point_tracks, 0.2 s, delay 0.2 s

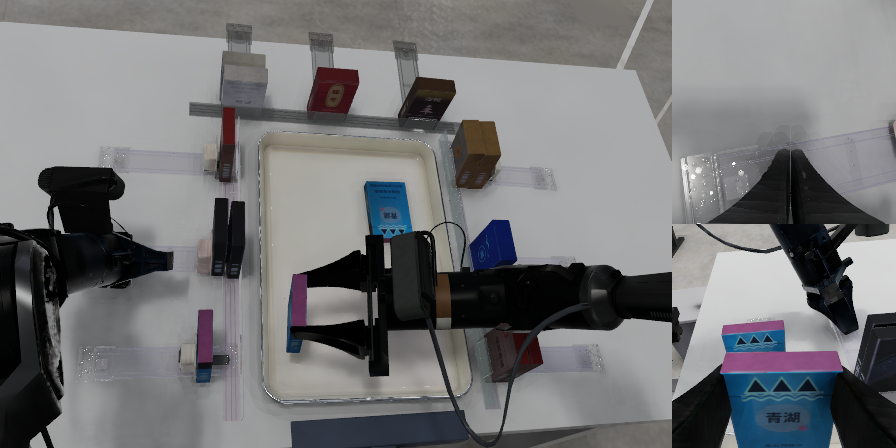R -29 82 634, -100 5 8, 0 -87 49, 50. L -240 34 734, 9 -2 100, 100 4 -9, 0. Camera 719, 21 -45 -87
0: (426.4, 300.4, 0.624)
1: (306.7, 337.7, 0.617)
2: (308.2, 273.5, 0.651)
10: (81.2, 260.5, 0.615)
11: (140.2, 253.3, 0.733)
12: (123.8, 252.6, 0.735)

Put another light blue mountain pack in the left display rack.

0: (428.0, 312.4, 0.620)
1: (309.6, 355.0, 0.610)
2: (306.5, 292.2, 0.639)
10: (81.4, 268.1, 0.617)
11: (138.9, 263.2, 0.735)
12: (122.5, 262.5, 0.737)
